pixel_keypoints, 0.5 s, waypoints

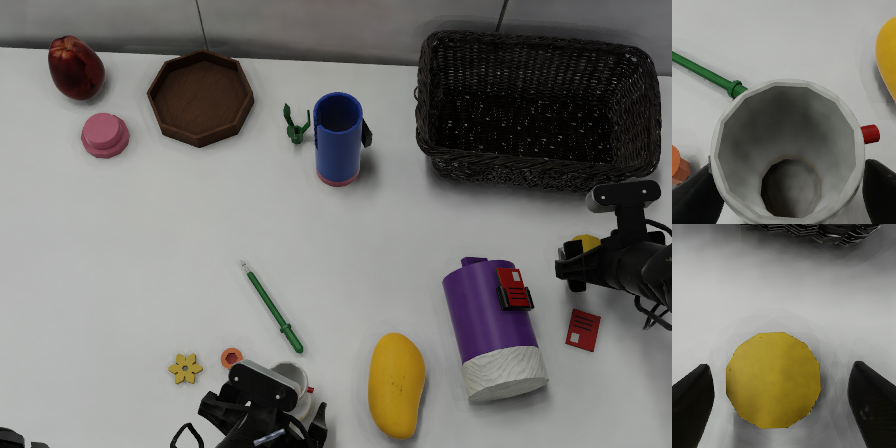R 312 35 981, -8 -9 99, 99 -13 7, 74. L -53 193 902, 31 -31 90, 90 40 -17, 71. Camera 951, 0 -41 -91

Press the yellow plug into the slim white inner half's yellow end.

R797563511718549509789534509 L411841513488779512420729512
